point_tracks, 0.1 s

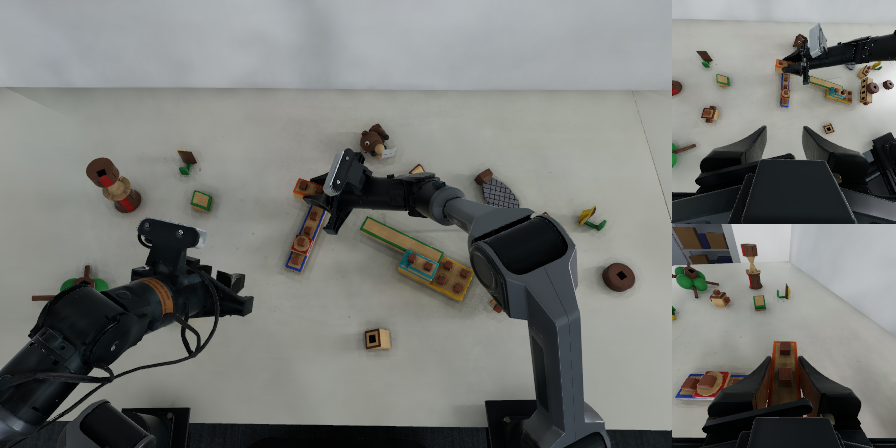R -41 -62 895, -82 -6 58, 33 -86 38, 31. L -155 73 646, 33 -9 94, 93 20 -31, 44. Camera 849, 0 -42 -91
0: (368.6, 192.5, 0.826)
1: (309.4, 202.6, 0.885)
2: (318.9, 179.9, 0.905)
10: (162.5, 299.2, 0.533)
11: (242.3, 283.3, 0.636)
12: (201.7, 272.3, 0.655)

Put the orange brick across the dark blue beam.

0: (368.1, 195.1, 0.834)
1: (312.6, 198.3, 0.900)
2: (316.3, 189.5, 0.907)
10: (162.5, 299.1, 0.533)
11: (242.4, 283.3, 0.636)
12: (201.6, 272.2, 0.655)
